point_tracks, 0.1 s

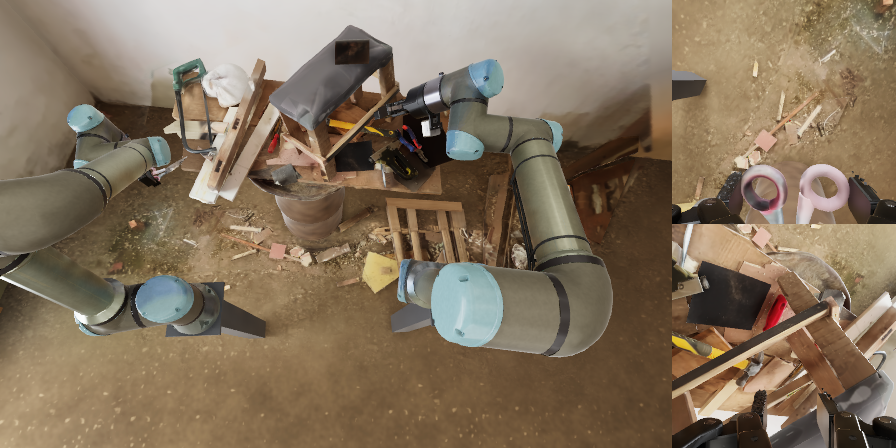R 130 -303 944, -59 -2 81, -77 31 -56, 38. L -621 -166 1160, 6 33 94, -49 -81 31, 75. Camera 1092, 1 -36 -93
0: (416.9, 102.8, 0.847)
1: (390.2, 112.8, 0.960)
2: (375.5, 115.6, 0.928)
10: (131.0, 157.0, 1.047)
11: (148.6, 164.5, 1.175)
12: (157.7, 185.9, 1.145)

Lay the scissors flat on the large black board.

0: (416.4, 124.6, 0.843)
1: (391.1, 133.2, 0.958)
2: (377.6, 141.5, 0.930)
10: (131.0, 157.0, 1.047)
11: (150.5, 169.0, 1.168)
12: (155.7, 181.3, 1.151)
